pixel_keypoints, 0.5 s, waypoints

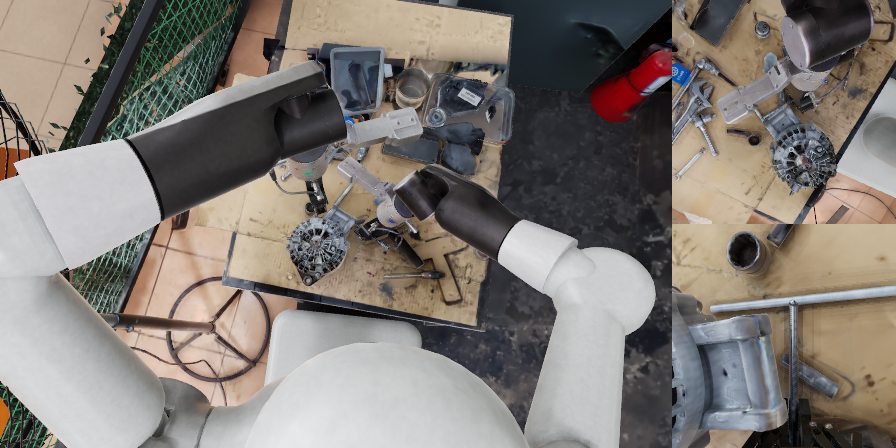R 59 13 1092, -38 25 89, 66 -61 44, 8. L -38 -56 766, 0 21 98, 34 92 -20, 49. Camera 1103, 0 -22 -98

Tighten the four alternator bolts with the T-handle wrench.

R563458454537473468543464462 L473413500484476500472423499
